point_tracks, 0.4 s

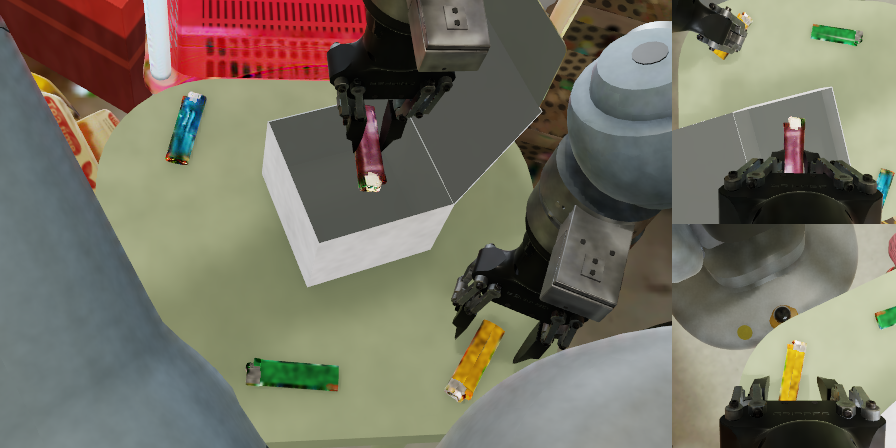R 132 103 724, -18 55 82, -93 -37 5, 53. L 27 -67 703, -13 46 88, -99 3 -16, 21. Camera 1207, 14 -46 -88
0: (541.1, 274.3, 0.626)
1: (528.5, 360.1, 0.722)
2: (449.3, 327.8, 0.726)
10: (395.5, 51.9, 0.598)
11: (344.6, 144.3, 0.700)
12: (392.2, 143.5, 0.706)

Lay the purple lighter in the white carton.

0: (541.1, 274.2, 0.626)
1: (528.0, 359.9, 0.722)
2: (449.9, 328.0, 0.726)
10: (382.9, 94.3, 0.645)
11: (343.2, 174.9, 0.748)
12: (375.2, 174.2, 0.752)
